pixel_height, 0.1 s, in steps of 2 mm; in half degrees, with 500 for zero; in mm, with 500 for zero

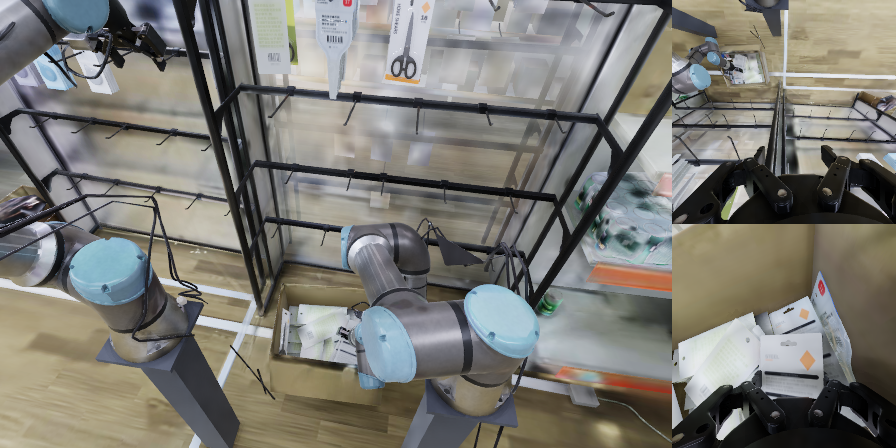R 67 1294 694, -10 91 40, 91 24 -32, 84. L -403 308 786, 6 88 47, -99 -1 14, 87. Camera 1453, 0 70 71, 100 0 0

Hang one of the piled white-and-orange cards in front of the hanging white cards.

R354340083504500498489 L143066572500500500501
